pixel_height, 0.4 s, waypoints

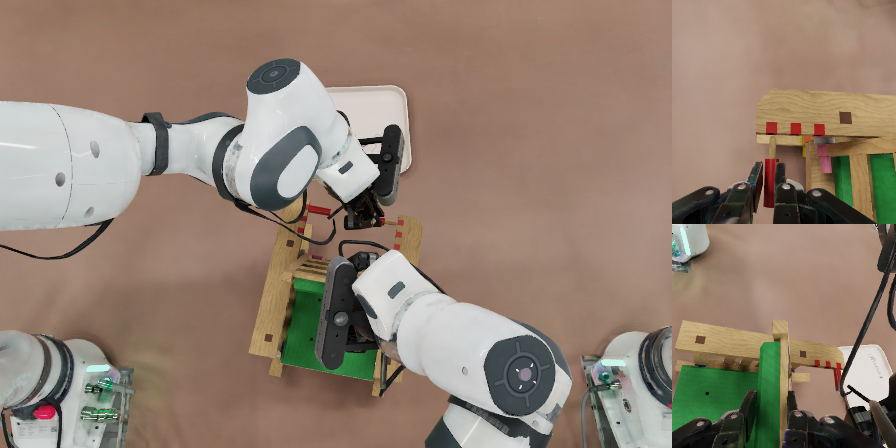R -18 741 177, -47 78 41, 15 -39 91, 26. L 46 840 323, 38 91 -18, -18 -12 -98, 11. Camera 1034, -2 94 35, 100 2 0

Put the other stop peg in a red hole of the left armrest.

R335289293500500500474 L378218193500500500489
